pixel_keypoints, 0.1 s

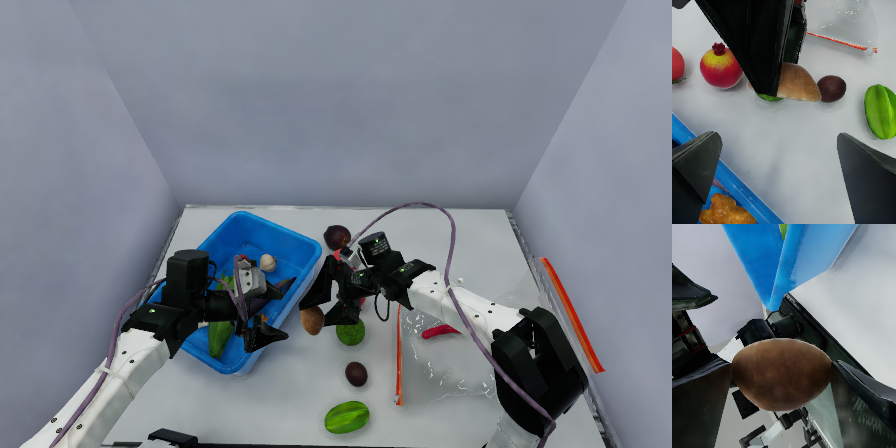R -44 186 743, -86 32 40, 51 62 59, 72. L -113 180 702, 93 5 37, 22 72 -66, 90. Camera 864, -1 -66 -75

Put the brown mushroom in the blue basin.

R527606492471614507483632477 L383636500448672497442596503
